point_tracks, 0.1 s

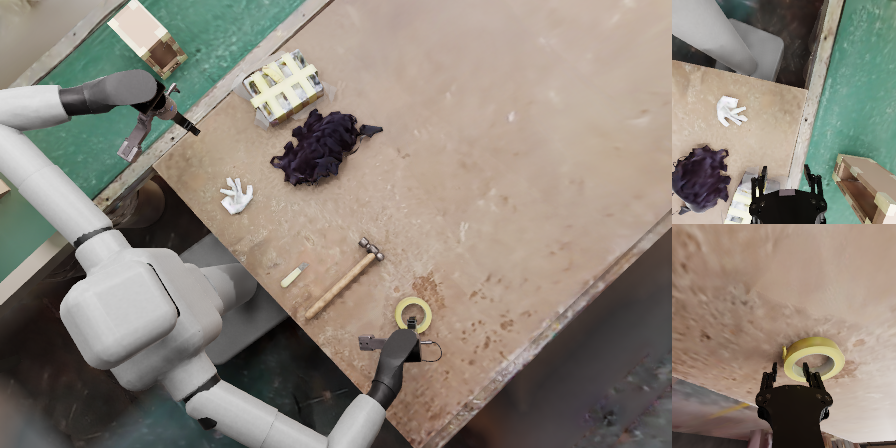R 240 326 1399, 25 3 97, -10 -99 5, 49. L -421 -276 1268, -1 6 100, -83 -56 3, 69. Camera 1449, 0 -6 -100
0: (410.8, 339.3, 1.283)
1: (415.8, 342.1, 1.397)
2: (413.3, 319.5, 1.401)
10: (168.3, 111.0, 1.148)
11: (170.7, 115.3, 1.269)
12: (197.2, 133.1, 1.267)

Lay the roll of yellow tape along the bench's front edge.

0: (411.0, 338.8, 1.295)
1: (416.0, 342.2, 1.409)
2: (413.6, 319.4, 1.413)
10: (168.3, 111.0, 1.148)
11: (170.5, 115.2, 1.269)
12: (197.3, 133.1, 1.267)
